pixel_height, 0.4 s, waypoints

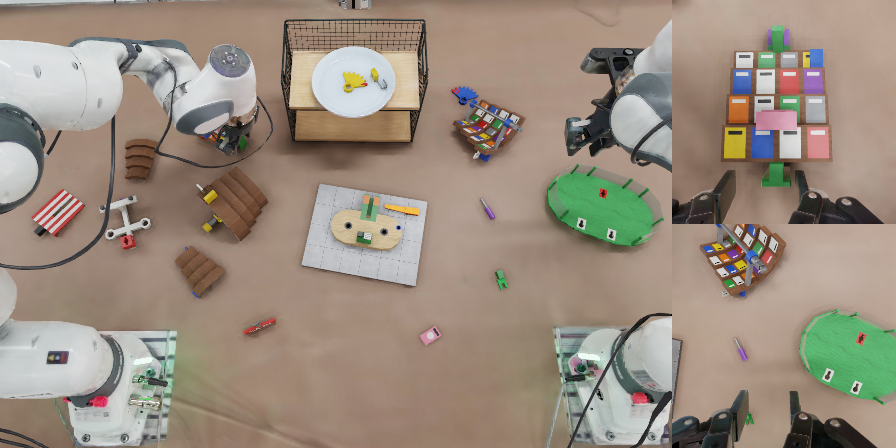R 432 784 407, 0 100 0, 100 0 1, 35. L -264 1018 564, -19 98 9, 50 2 86, 48. Camera 1065, -3 95 32, 100 3 0

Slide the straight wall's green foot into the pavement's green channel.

R584150280500500500501 L242144021503503500500
